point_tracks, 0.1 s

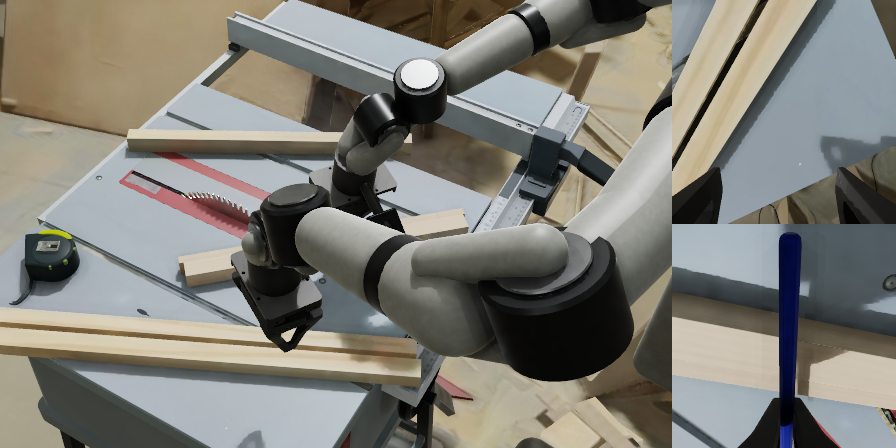R 15 -6 1200, -9 59 80, -89 31 -33, 6. L -66 118 988, -1 69 73, 47 64 -60, 52. Camera 931, 1 -68 -73
0: (355.7, 164.5, 1.104)
1: (354.9, 217.1, 1.204)
2: (338.5, 222.9, 1.196)
10: (274.1, 257.7, 0.901)
11: (292.4, 349.4, 0.966)
12: (265.5, 304.3, 1.010)

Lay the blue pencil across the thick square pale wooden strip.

0: (355.0, 174.0, 1.109)
1: (352.7, 226.1, 1.209)
2: (339.7, 230.8, 1.202)
10: (274.2, 258.0, 0.901)
11: (292.5, 349.6, 0.966)
12: (265.7, 304.5, 1.010)
